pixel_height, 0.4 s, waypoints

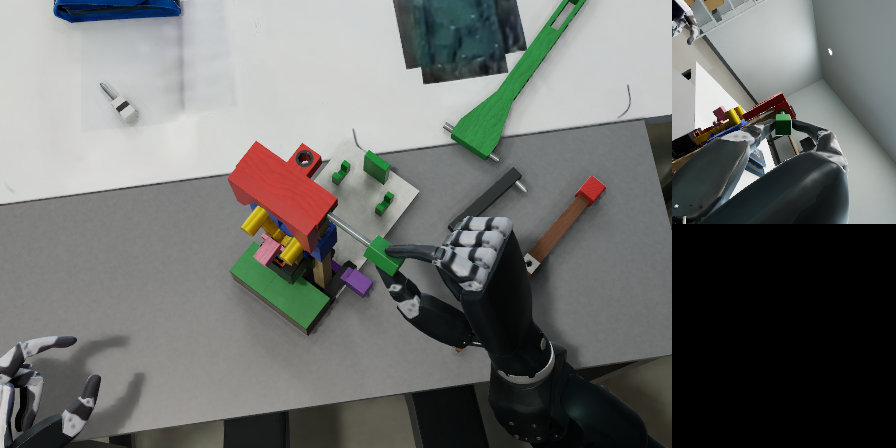R 41 729 178, -91 -15 39, 29 -89 34, 15, tips 19 95 171, 20 131 188, 2 93 123, -16 98 125, -34 101 121. L -236 861 110, 83 8 56, -44 -53 73, 35, tips 11 89 170, 14 144 182, 20 94 118, 37 92 111, 53 94 119. Camera 1018, 0 96 27, 100 0 0

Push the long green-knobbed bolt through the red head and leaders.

R374251290499501499485t500500500i500500500r500500500 L081363158500500500505t500501500i500499500
